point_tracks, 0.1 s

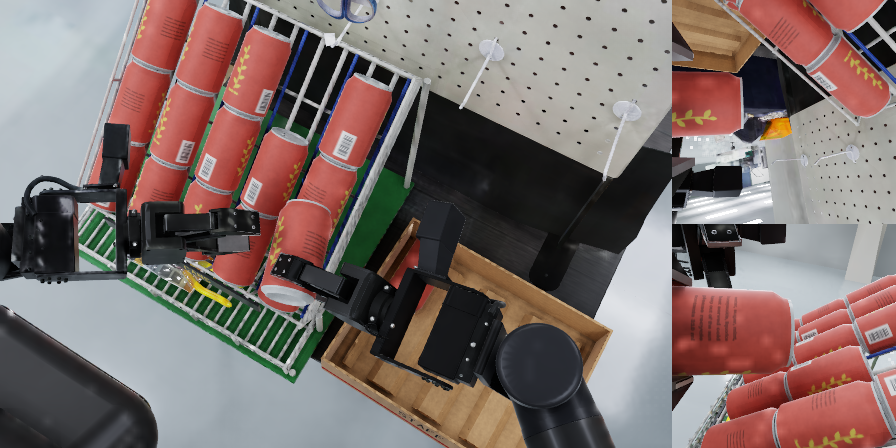R -45 60 836, -77 -24 59, 48 39 79, 64. L -100 9 836, 96 -2 27, 26 -27 -93, 71. Camera 1111, 0 -41 -91
0: (380.7, 307.7, 0.766)
1: (277.5, 263.0, 0.803)
2: (315.1, 287.6, 0.869)
10: (142.1, 234.7, 0.803)
11: (255.2, 221.0, 0.793)
12: (243.9, 241.4, 0.878)

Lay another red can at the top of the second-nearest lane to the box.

0: (381.0, 306.2, 0.764)
1: (287.2, 267.2, 0.817)
2: (306.6, 280.1, 0.852)
10: (142.0, 234.7, 0.803)
11: (255.2, 221.1, 0.794)
12: (243.9, 241.5, 0.877)
